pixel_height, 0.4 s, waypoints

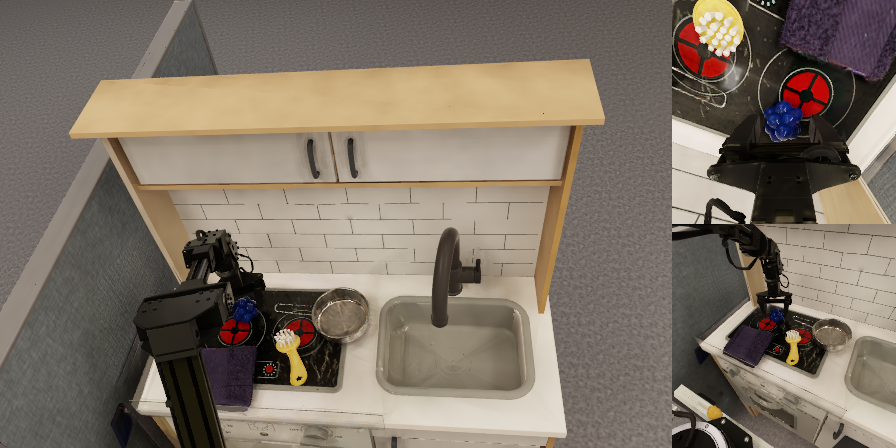R -275 850 606, 0 100 -4, -95 -1 -30, 55. Camera 882, -10 74 67, 99 13 0

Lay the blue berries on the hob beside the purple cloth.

R234284086505500500501
